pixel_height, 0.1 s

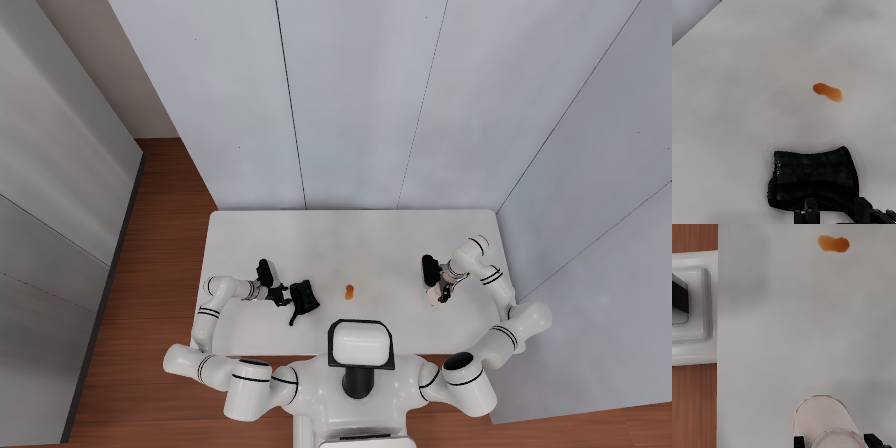R 339 1202 407, -1 100 1, -3 -1 100, 54. L -187 1287 420, 48 85 20, 37 0 -93, 41. Camera 1398, -1 88 48, 100 1 0

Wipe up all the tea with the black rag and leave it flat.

R440290196500500500489 L295294083500501499501
